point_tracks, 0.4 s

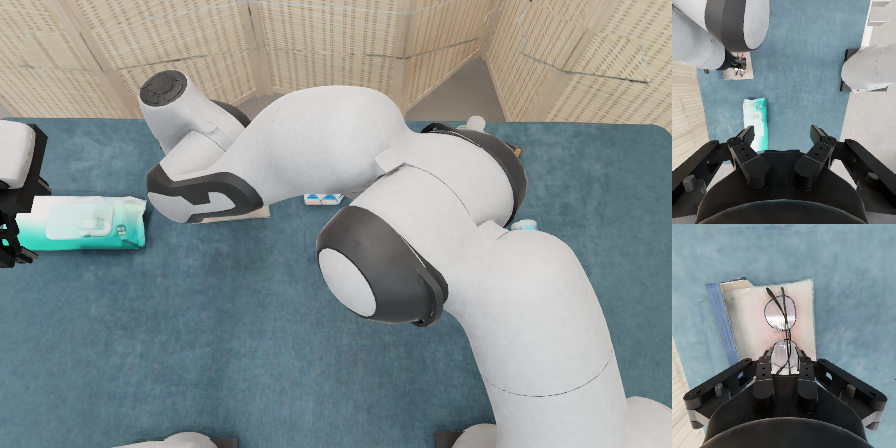R -244 -64 980, -1 38 92, -4 92 -38, 32. L -388 -1 630, 0 38 92, 3 92 -38, 85. Camera 903, 0 -39 -92
0: (199.8, 162.3, 0.869)
1: (216.3, 180.7, 0.990)
2: (212.9, 204.0, 0.970)
10: (-28.3, 180.2, 0.519)
11: (26.9, 262.1, 0.610)
12: (43.5, 187.0, 0.650)

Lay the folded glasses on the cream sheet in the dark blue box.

0: (200.2, 162.7, 0.867)
1: (217.0, 181.3, 0.988)
2: (213.6, 204.5, 0.968)
10: (-28.5, 180.3, 0.519)
11: (26.7, 262.2, 0.610)
12: (43.3, 187.1, 0.650)
